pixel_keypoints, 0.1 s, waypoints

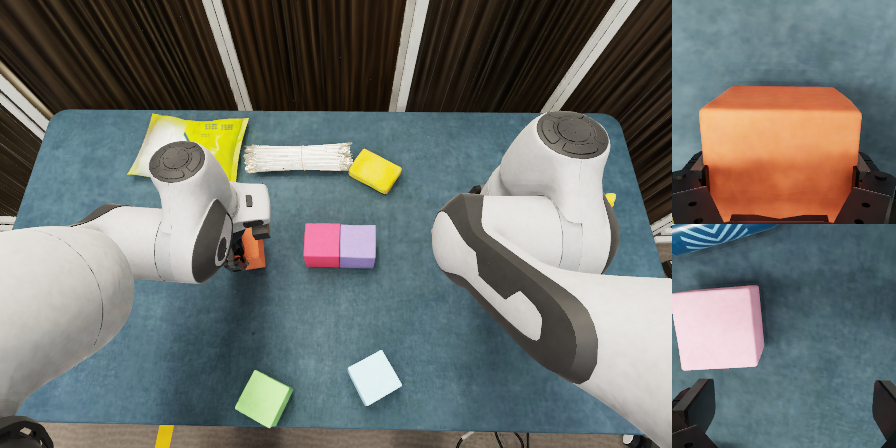R 242 36 729, 2 39 92, 18 90 -39, 85. L -186 43 834, 4 37 93, 16 91 -37, 62. Camera 858, -1 -39 -92

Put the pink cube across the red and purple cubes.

R651464600622471583640546587 L424484511434544512435501504
